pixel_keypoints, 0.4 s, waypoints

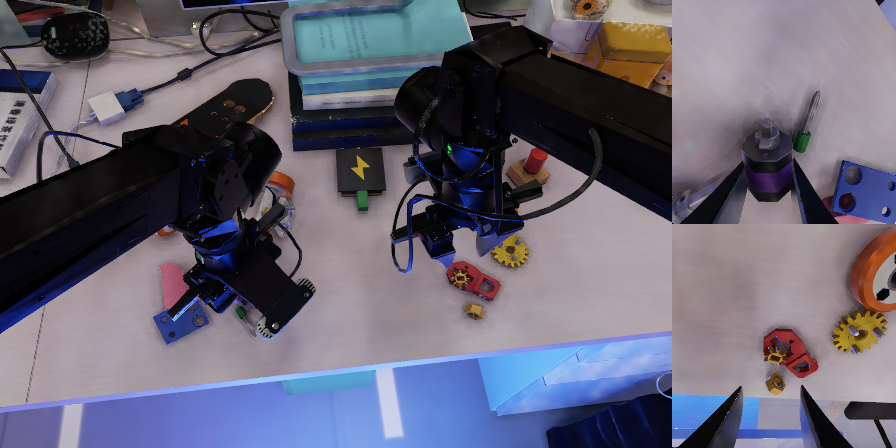R 148 36 601, 13 64 76, 95 -30 9, 38. L -115 75 628, 2 50 87, -66 66 -37, 29. Camera 605, 0 -49 -87

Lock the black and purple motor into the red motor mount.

R642489517609580530648559530 L386522504400600512412583495
